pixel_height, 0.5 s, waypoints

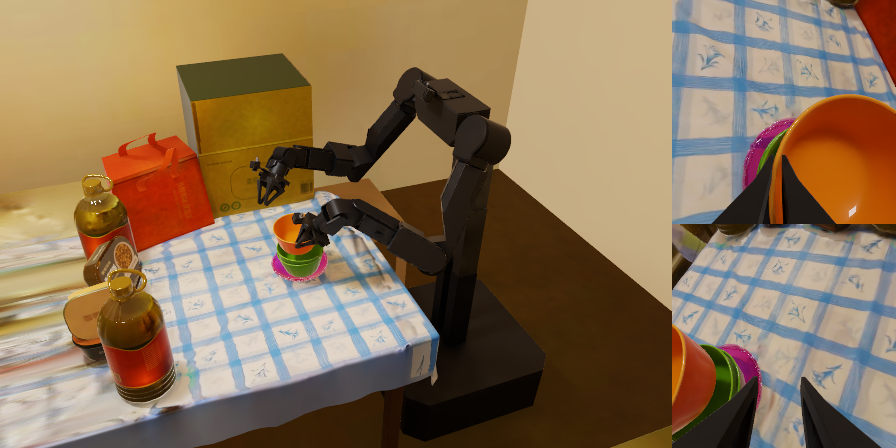R -238 1041 1656, -39 66 -64, -67 27 69, 33. L -114 1071 1456, -71 71 2, -27 -29 92, 6. Camera 1243, 0 56 83, 100 0 0

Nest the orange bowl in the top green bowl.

R264201202500500500501 L300245169500501499494
